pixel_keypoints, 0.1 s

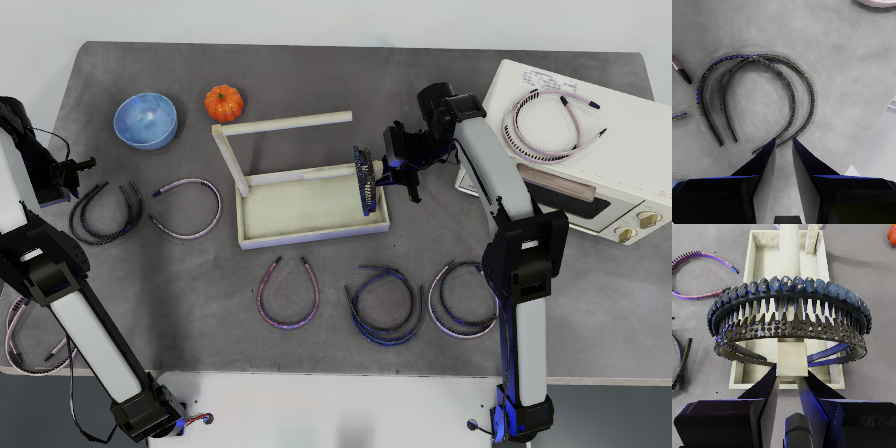R 82 -87 935, -64 37 67, -13 -91 38, 15. L -524 -57 948, 2 42 91, -95 29 -11, 15. Camera 929, -1 -38 -93

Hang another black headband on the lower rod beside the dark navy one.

R588390500542440503541427497 L203412501228467499248457499
